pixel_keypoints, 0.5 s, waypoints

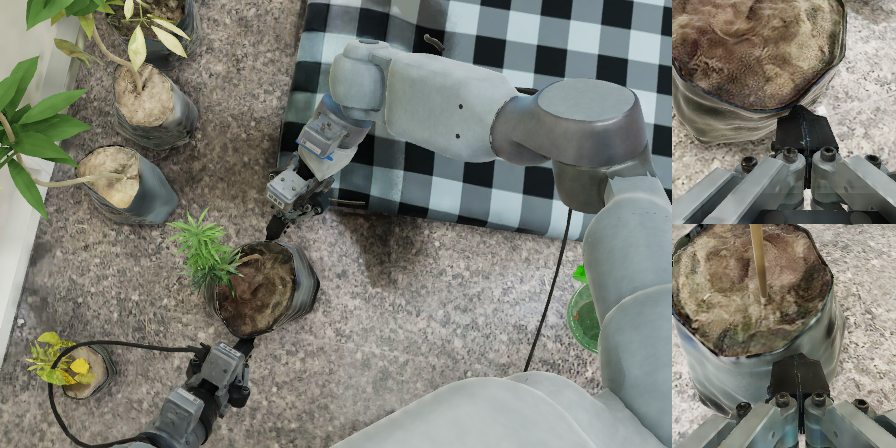R -99 28 1270, -47 73 50, -79 -60 12, 0. L -118 162 1248, 38 -48 79, 87 48 -13, 0. Camera 1329, 0 -23 -97

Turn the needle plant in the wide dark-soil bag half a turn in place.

R495475495460570495449557496 L347702504397631503385621503
